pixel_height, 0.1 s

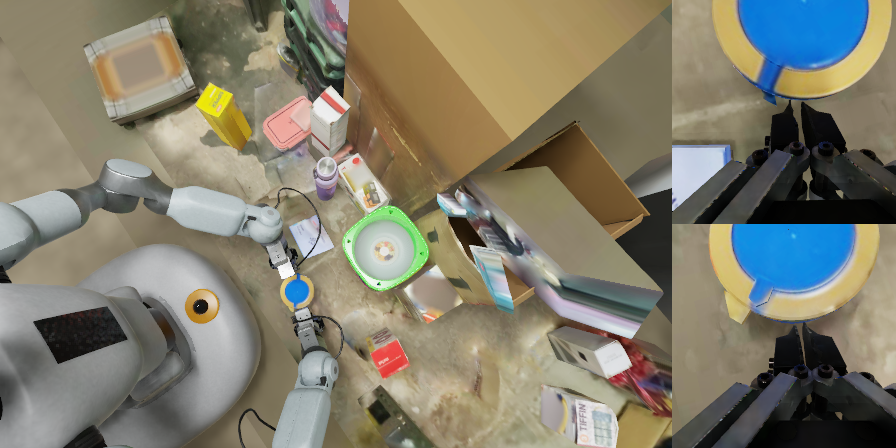R -92 1297 -70, -18 86 48, 94 0 35, 4. L -139 1299 48, 16 90 -40, -92 0 -38, 6. Camera 1361, 1 99 16, 100 -1 0

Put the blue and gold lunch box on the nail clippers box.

R304295095504498500501 L295267092497502498500
